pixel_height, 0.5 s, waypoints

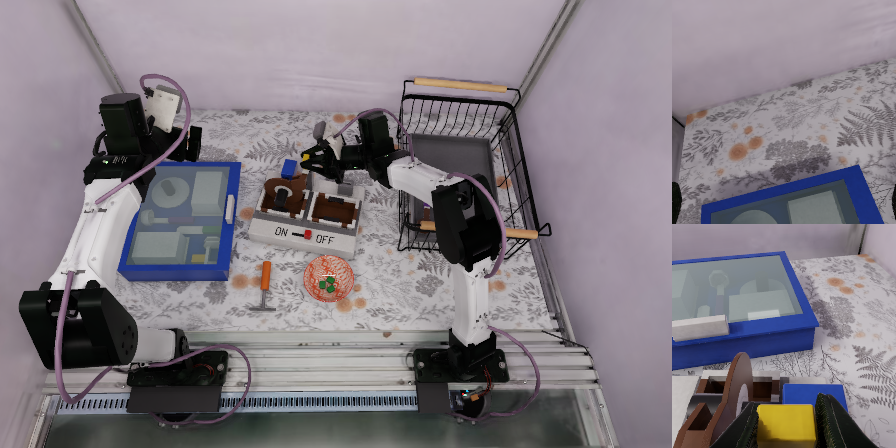R -39 759 607, -93 33 16, 17 -1 99, 22. L -307 630 587, 5 47 88, 97 19 -16, 94. Camera 937, 3 87 50, 100 -4 0

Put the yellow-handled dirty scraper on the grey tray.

R308155200504500501490 L174125307500500500500
